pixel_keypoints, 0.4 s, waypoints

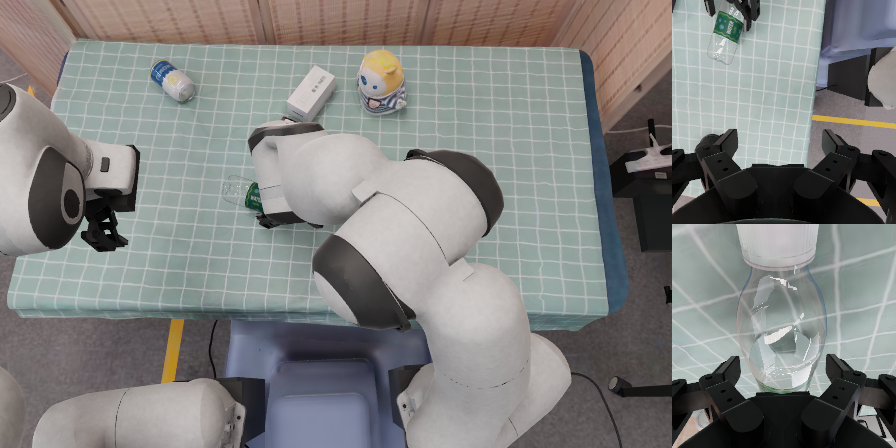R -159 -57 1109, -56 6 83, -34 89 -29, 85. L -353 -13 792, 2 32 95, 5 94 -32, 85. Camera 1071, -1 -32 -95

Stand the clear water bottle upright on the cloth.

R456456507441435506424494507 L253445500286533500292445500
